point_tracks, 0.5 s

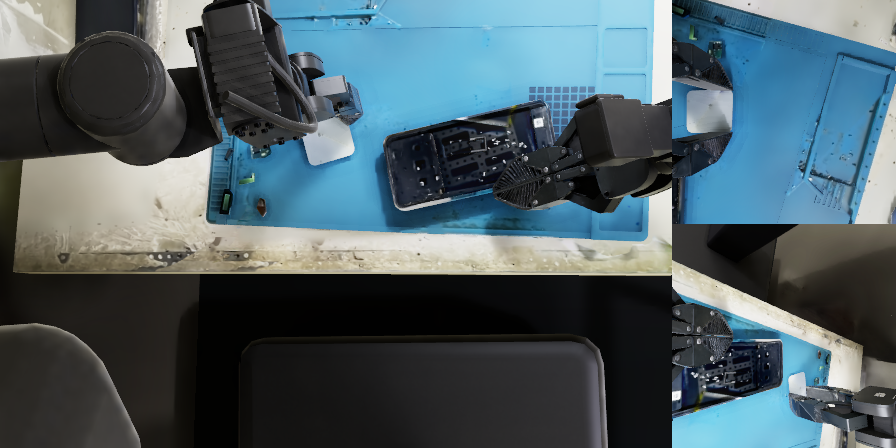R 163 -38 811, -61 23 76, -17 -97 15, 1. L -16 -107 881, 23 3 97, 95 -24 -21, 49. Camera 850, -24 -12 -96
0: (619.8, 146.2, 0.720)
1: (512.3, 195.0, 0.809)
2: (507.7, 172.9, 0.813)
10: (287.1, 97.8, 0.764)
11: (352.7, 109.2, 0.874)
12: (289.0, 127.3, 0.888)

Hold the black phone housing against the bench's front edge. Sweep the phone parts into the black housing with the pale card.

0: (526.3, 271.7, 0.725)
1: (427.5, 298.4, 0.816)
2: (425.2, 277.3, 0.819)
10: (278.4, 98.5, 0.747)
11: (325.1, 91.0, 0.858)
12: (301.4, 94.4, 0.864)
